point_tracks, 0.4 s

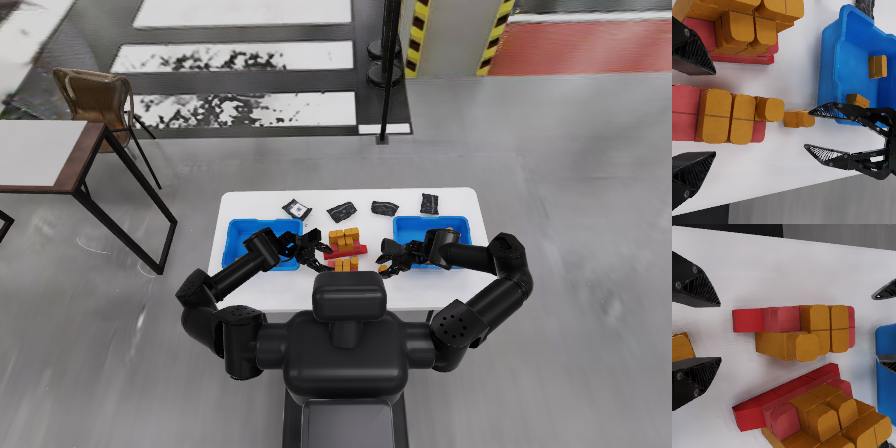R 169 176 1463, -54 35 77, 10 -87 47, 46. L -18 145 1442, 71 33 62, 7 85 -53, 67. Camera 1437, -2 -52 -86
0: (399.3, 260.2, 1.371)
1: (378.6, 276.5, 1.448)
2: (379.4, 260.9, 1.479)
10: (307.8, 252.8, 1.367)
11: (332.1, 271.6, 1.419)
12: (330.6, 251.4, 1.465)

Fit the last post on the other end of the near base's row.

0: (401.0, 249.4, 1.366)
1: (387.0, 271.1, 1.442)
2: (383.5, 255.6, 1.475)
10: (295.5, 254.6, 1.345)
11: (321.6, 267.3, 1.413)
12: (314.7, 250.4, 1.454)
